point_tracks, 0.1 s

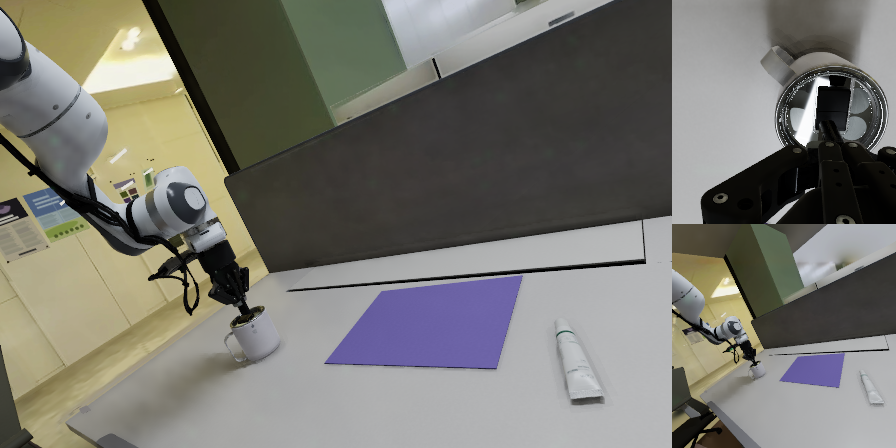R -210 195 882, 40 90 17, 33 -32 89, 0. Camera 382, -40 -89 -20
0: (220.1, 263.3, 0.861)
1: (241.7, 311.9, 0.872)
2: (246.5, 307.3, 0.891)

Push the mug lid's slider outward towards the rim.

0: (220.5, 263.5, 0.862)
1: (242.4, 311.6, 0.877)
2: (247.0, 306.9, 0.895)
